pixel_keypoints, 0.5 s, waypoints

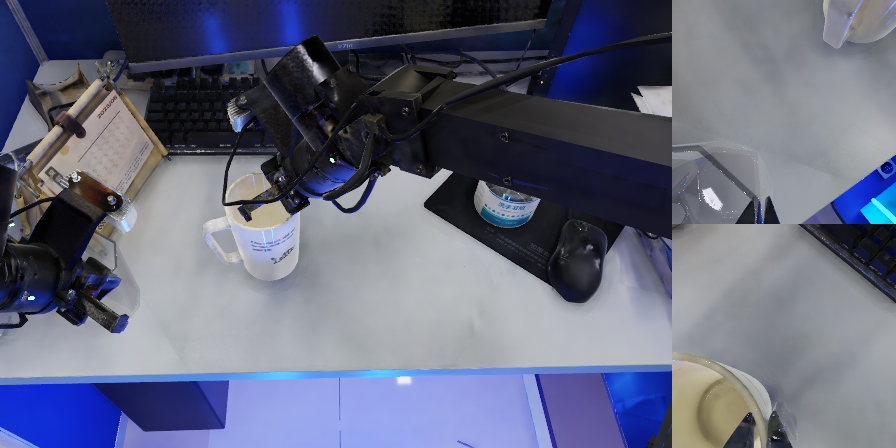R -57 -43 621, -41 15 90, 75 -50 43, 8. L -239 61 566, 27 12 96, 83 47 -29, 4. Camera 627, 0 -58 -81

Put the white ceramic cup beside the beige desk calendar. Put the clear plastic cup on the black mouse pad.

R418387519380442513393429509 L155614481262620485250606483
